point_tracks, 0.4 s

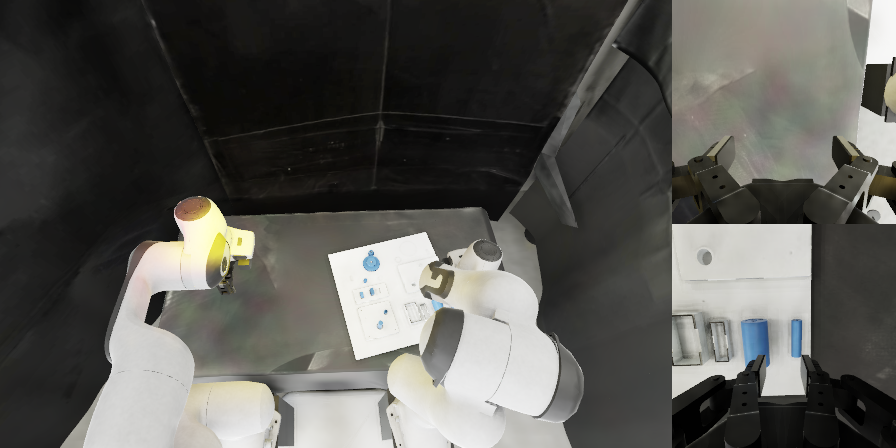R 378 240 1164, 3 54 84, 98 -19 9, 32. L -278 137 991, 0 51 86, 3 86 -51, 85. Camera 1222, -2 -52 -85
0: (464.7, 284.2, 1.063)
1: (446.9, 300.9, 1.162)
2: (462.4, 297.4, 1.166)
10: (221.8, 255.0, 0.888)
11: (231.4, 292.9, 0.964)
12: (236.0, 257.0, 1.018)

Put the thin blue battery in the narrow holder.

0: (466.8, 290.0, 1.098)
1: (448.8, 305.0, 1.198)
2: (464.0, 301.6, 1.203)
